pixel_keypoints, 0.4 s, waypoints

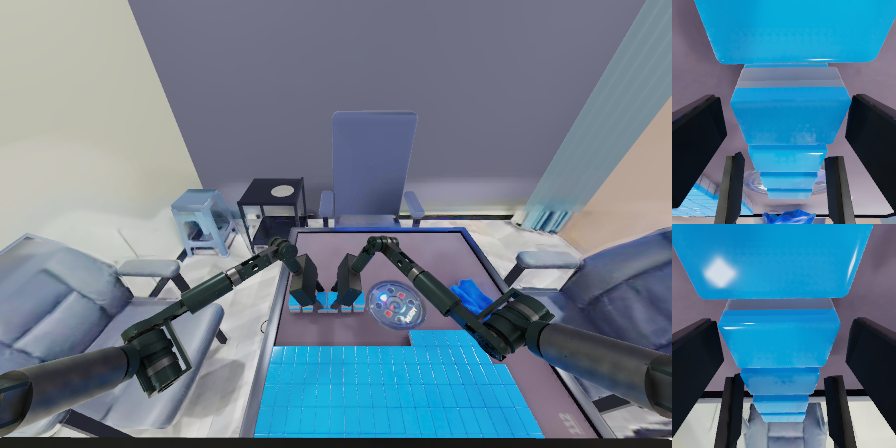R -4 264 823, -41 73 55, -1 60 -80, 64. L -59 266 824, 41 73 55, 0 -61 80, 64. Base. Camera 769, 0 -80 -61

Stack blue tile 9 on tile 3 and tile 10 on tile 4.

R518565444504585446504612452 L462566443478585446477612453 B500500500
